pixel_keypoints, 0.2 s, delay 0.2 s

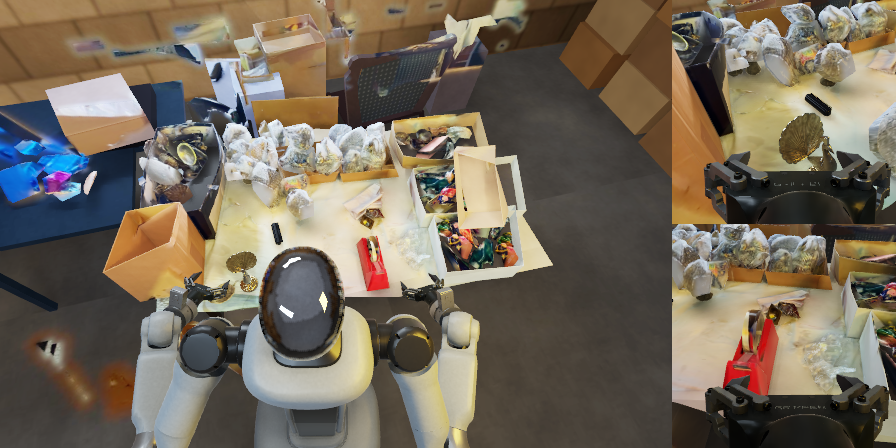R 274 186 1284, -23 -37 90, 96 -25 15, 102. L -411 178 1259, 19 -38 91, 96 27 -9, 102. Camera 1368, 2 -52 -86

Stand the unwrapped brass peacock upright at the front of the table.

L360597508396588505370561508
